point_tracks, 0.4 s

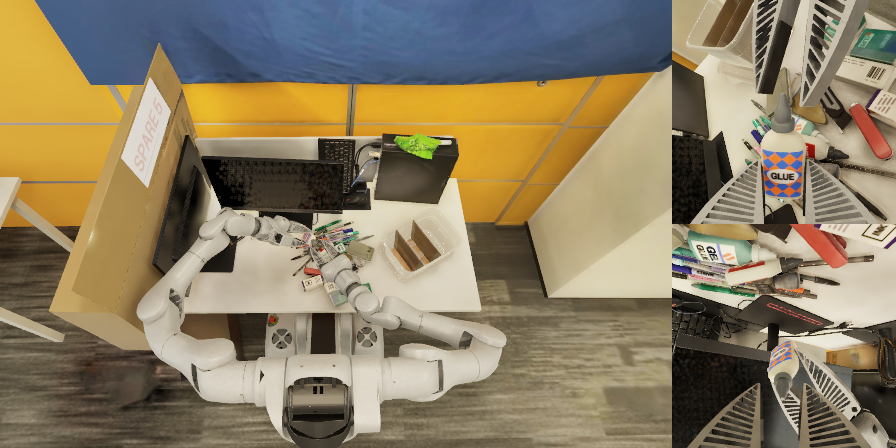R -65 82 1431, -50 -53 69, -83 52 -20, 37. L -112 49 1494, 64 16 75, -39 91 13, 39. Camera 1473, 1 -49 -87
0: (334.5, 266.7, 1.348)
1: (324.6, 242.5, 1.436)
2: (311.4, 250.9, 1.425)
10: (282.5, 232.3, 1.404)
11: (303.3, 244.1, 1.498)
12: (309.2, 229.8, 1.490)

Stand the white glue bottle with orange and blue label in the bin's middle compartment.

0: (332.5, 264.5, 1.358)
1: (322.7, 240.7, 1.446)
2: (309.6, 248.9, 1.435)
10: (282.4, 232.3, 1.404)
11: (303.5, 243.5, 1.498)
12: (308.9, 230.4, 1.490)
